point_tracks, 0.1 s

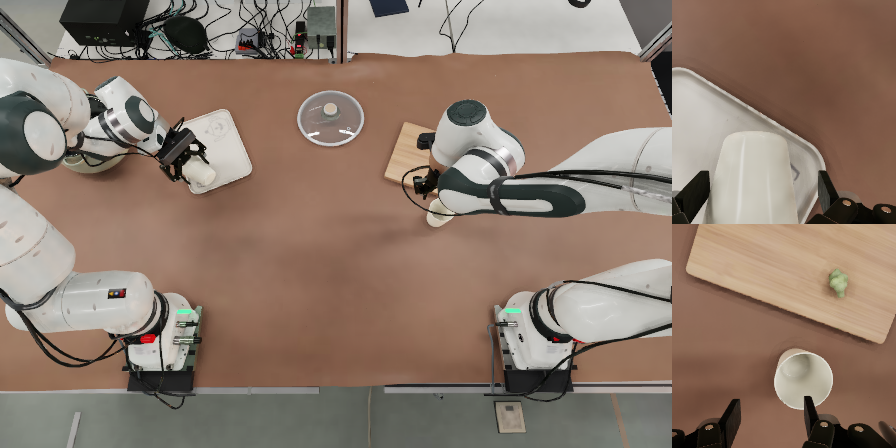R 280 -82 954, 10 35 93, 99 -4 -10, 56. L -456 -167 1122, 35 54 77, -56 77 -29, 89. Camera 1037, -1 -35 -94
0: (443.2, 174.3, 0.842)
1: (421.3, 195.8, 0.958)
2: (448.9, 194.5, 0.950)
10: (173.0, 148.0, 1.030)
11: (187.5, 185.9, 1.106)
12: (209.9, 161.9, 1.138)

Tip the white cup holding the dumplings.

0: (443.3, 174.2, 0.843)
1: (421.5, 195.7, 0.958)
2: (448.8, 194.4, 0.950)
10: (175.8, 148.3, 1.040)
11: (190.5, 185.2, 1.118)
12: (211.8, 162.3, 1.148)
